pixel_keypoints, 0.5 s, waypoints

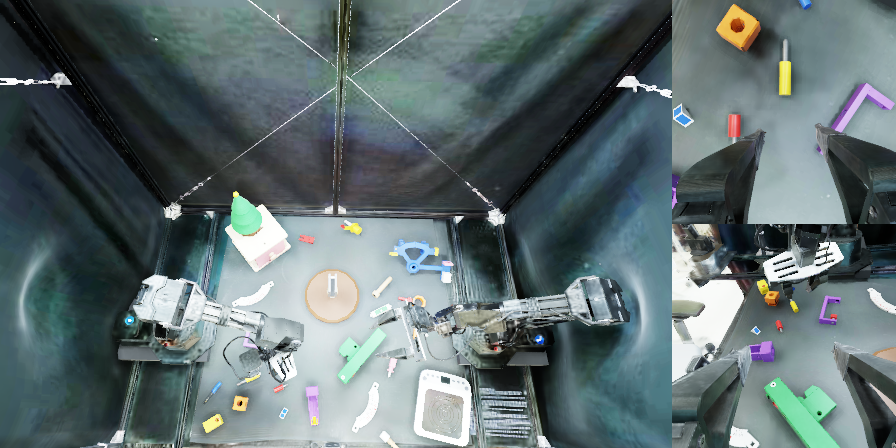R 105 299 979, -95 30 10, -20 -82 54, 63. L -194 398 1089, -46 59 67, -48 -79 37, 38. Camera 1256, 2 -44 -90

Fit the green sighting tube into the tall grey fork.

R585655500545698500536651500 L441700533423708530429732533
